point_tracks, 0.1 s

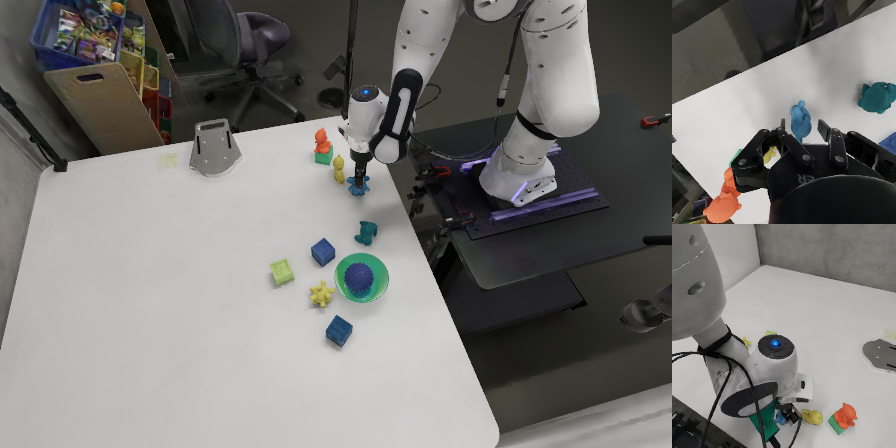R 81 -149 1234, 2 53 85, -15 84 -52, 61. Camera 1040, 0 -54 -84
0: (362.0, 153.7, 1.133)
1: (362.0, 169.5, 1.255)
2: (359.2, 188.6, 1.213)

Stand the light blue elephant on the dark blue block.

0: (361.5, 156.1, 1.143)
1: (360.8, 171.7, 1.265)
2: (357.8, 190.6, 1.222)
